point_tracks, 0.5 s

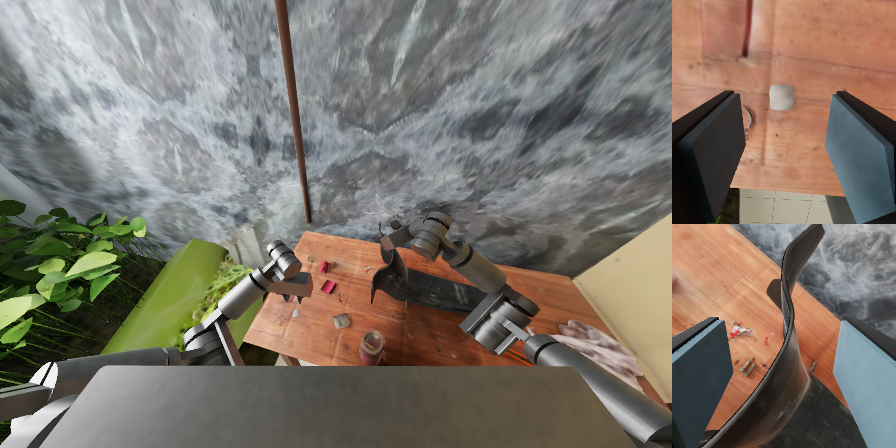R 219 52 706, -7 21 98, 89 -43 15, 50. L -156 273 697, 1 73 68, 99 9 -11, 41. Base. Camera 765, 0 -76 -65
0: (408.3, 232.6, 0.589)
1: (386.2, 241.8, 0.701)
2: (402.0, 233.7, 0.711)
10: (287.9, 280.8, 0.615)
11: (302.0, 298.7, 0.694)
12: (286.2, 296.6, 0.701)
base: (0.000, 0.000, 0.000)

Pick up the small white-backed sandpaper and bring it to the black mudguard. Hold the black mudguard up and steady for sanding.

0: (405.0, 235.6, 0.624)
1: (384.8, 243.9, 0.736)
2: (399.6, 236.4, 0.746)
10: (290.2, 292.3, 0.659)
11: (302.9, 308.1, 0.738)
12: (288.6, 306.0, 0.744)
